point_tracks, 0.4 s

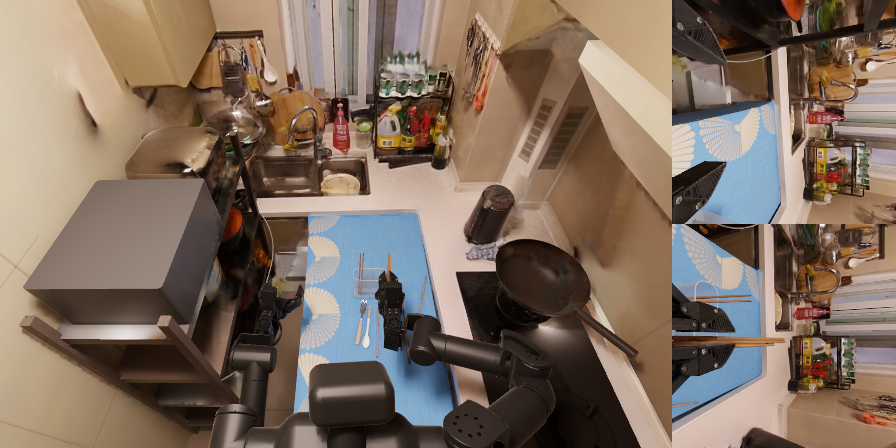R 181 177 1203, 5 -54 84, 100 0 -5, 15. L -181 213 1302, 17 -53 83, 98 10 -14, 108. Camera 1306, -3 -66 -75
0: (392.2, 301.2, 1.102)
1: (384.0, 275.8, 1.204)
2: (394.2, 275.9, 1.202)
10: (277.0, 305.0, 1.202)
11: (303.9, 283.8, 1.293)
12: (270.5, 279.5, 1.311)

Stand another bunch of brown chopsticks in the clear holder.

0: (389.0, 286.2, 1.127)
1: (384.4, 257.0, 1.212)
2: (390.2, 257.2, 1.211)
